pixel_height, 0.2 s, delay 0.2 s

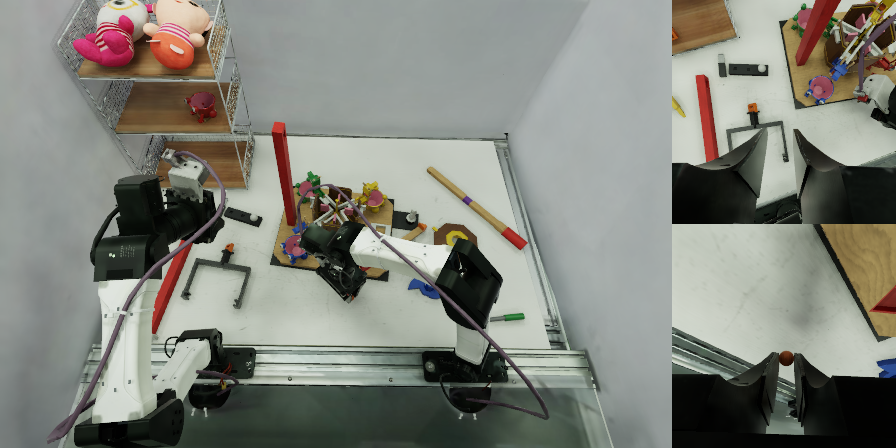R 57 891 321, -3 100 3, 72 0 69, 15. L -237 658 397, 32 57 76, 94 -10 -32, 28. Camera 953, 2 86 51, 100 -3 0

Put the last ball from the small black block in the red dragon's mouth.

R349293068500500501485 L214219294500500500499
